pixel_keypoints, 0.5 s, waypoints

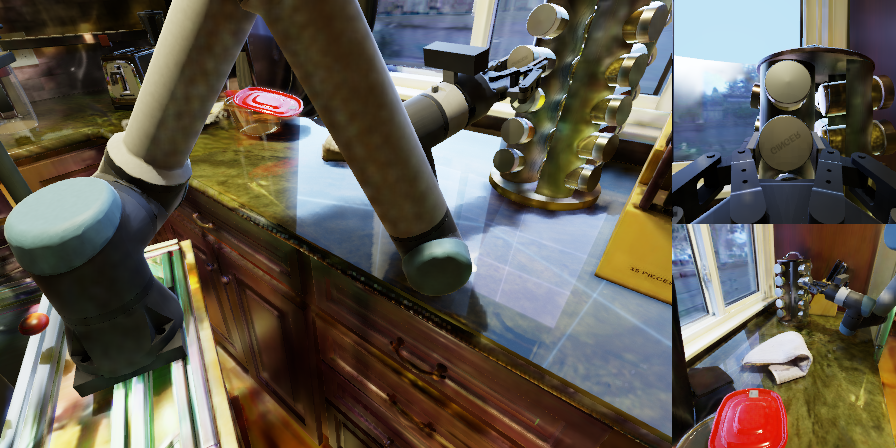R 292 -248 545, 82 -51 26, 51 47 -72, 41. Camera 355, -5 -82 -57

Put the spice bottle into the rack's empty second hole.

R634311509682263483694265536
